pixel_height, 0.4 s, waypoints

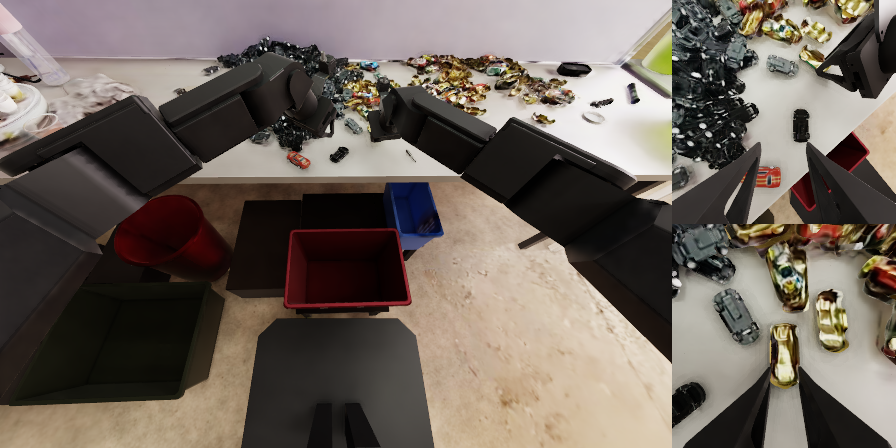R 129 408 514, -12 87 48, 97 0 24, 30. L -26 339 453, 35 85 39, 79 -4 -61, 50. Base. Camera 424, 2 87 49, 100 -2 0

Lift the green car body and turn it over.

R375124068496502529497 L324126095483484452501 B500500500
